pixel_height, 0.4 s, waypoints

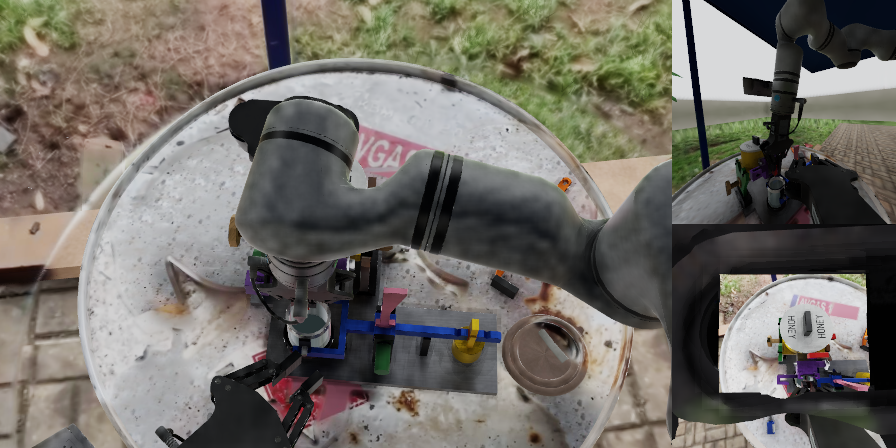R -30 718 344, -3 98 22, 100 5 -8, 9. L -32 671 247, 70 8 71, 71 5 -70, 19. Camera 846, 0 86 51, 100 0 0

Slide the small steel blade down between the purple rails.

R305296128500500500511 L299375175500500500501
